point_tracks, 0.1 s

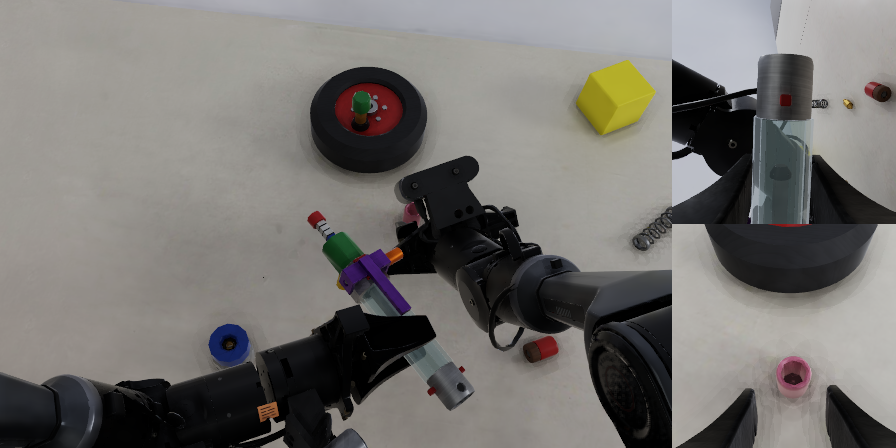R 100 1 785, -25 -23 94, 93 -33 16, 40. L 65 100 572, 92 -23 32, -15 57 81, 30. Camera 722, 0 -49 -87
0: (465.4, 252.9, 0.673)
1: (397.9, 233.3, 0.781)
2: (444.5, 216.5, 0.790)
10: (278.9, 384.9, 0.533)
11: (405.4, 353.8, 0.592)
12: (419.3, 328.9, 0.552)

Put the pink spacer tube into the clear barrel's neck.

0: (461.8, 246.5, 0.679)
1: (394.1, 226.1, 0.786)
2: (441.3, 209.4, 0.796)
10: (279.0, 385.0, 0.533)
11: (409.5, 346.8, 0.580)
12: (415.1, 336.8, 0.563)
